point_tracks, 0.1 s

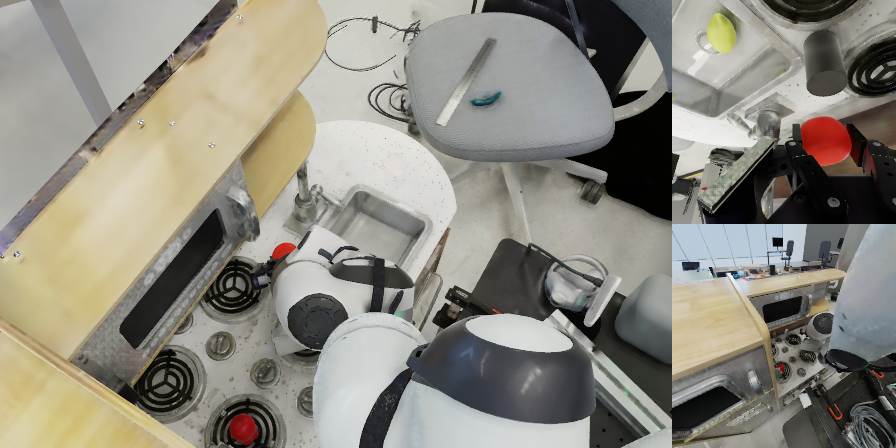R -84 62 1046, -18 -15 97, -96 25 -14, 43. Camera 1054, 0 -50 -86
0: (294.5, 276.4, 0.929)
1: (304.5, 255.3, 1.050)
2: (268.4, 264.8, 1.042)

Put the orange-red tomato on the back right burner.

0: (278.3, 286.1, 0.935)
1: (275.7, 266.3, 1.052)
2: (262.8, 270.3, 1.048)
